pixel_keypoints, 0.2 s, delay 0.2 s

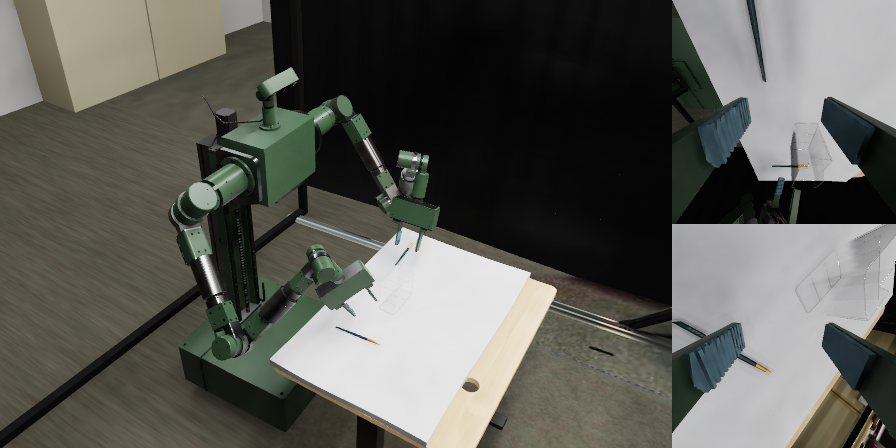R 80 240 1768, 47 57 68, 82 -57 -9, 73. L 241 67 1991, -15 93 34, 86 30 -43, 66. Base. Head 0 50. Camera 1280, 0 -83 -56

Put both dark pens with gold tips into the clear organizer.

R505586503513634494534608503 L578477510582531513562521510 B500500500 E500500
